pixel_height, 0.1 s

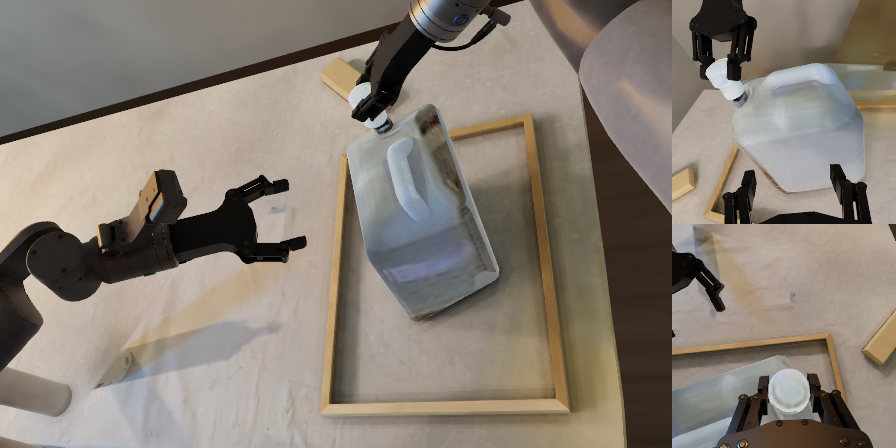R -177 450 459, -76 64 11, 14 0 99, 36. L -295 493 355, 85 44 30, 22 22 -95, 71. Camera 717, -37 78 51, 90 43 0

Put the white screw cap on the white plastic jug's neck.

R365099265500500500464 L289214224500500500501
